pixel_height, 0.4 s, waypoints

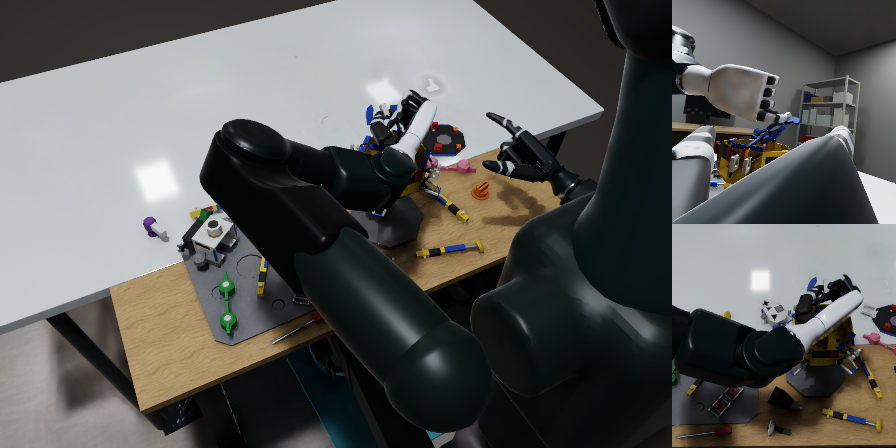R 268 675 745, -92 -36 16, 22 -13 97, 96, tips -20 14 210, -14 127 207, -28 67 143, -46 80 131, -69 89 130. L 90 649 784, -30 29 91, 95 3 31, 9, tips 9 79 216, 3 110 212, 16 73 153, 34 84 140, 58 94 142. Camera 901, 0 78 63, 100 0 0

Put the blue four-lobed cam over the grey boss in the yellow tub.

R483138226 L383121236500500499491t500500500
